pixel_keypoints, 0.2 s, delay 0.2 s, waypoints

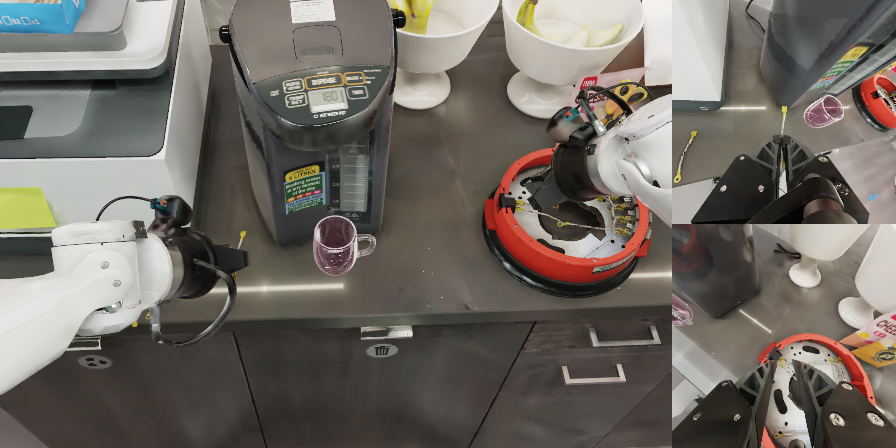R 276 -59 935, -26 6 96, 78 -57 24, 16. L -138 51 887, 38 -1 93, 92 -11 -38, 2. Camera 869, 0 -57 -82

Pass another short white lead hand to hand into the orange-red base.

R731432460657463455680448464 L395558472457534469447540469
